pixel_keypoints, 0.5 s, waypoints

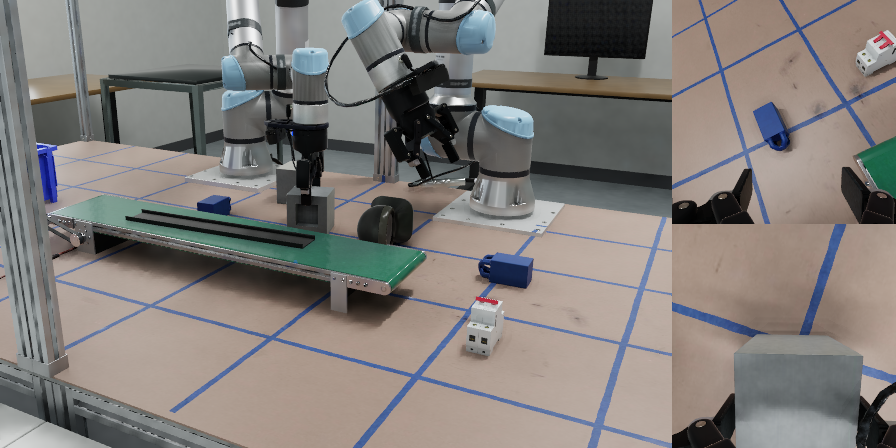R -55 -53 1540, 0 95 32, 21 -31 93, 88. L 186 -100 1243, 46 89 5, -75 42 -51, 75. Camera 505, 0 -95 -32

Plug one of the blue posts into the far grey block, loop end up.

R465352459460439491477421459 L573327500587431501620402499
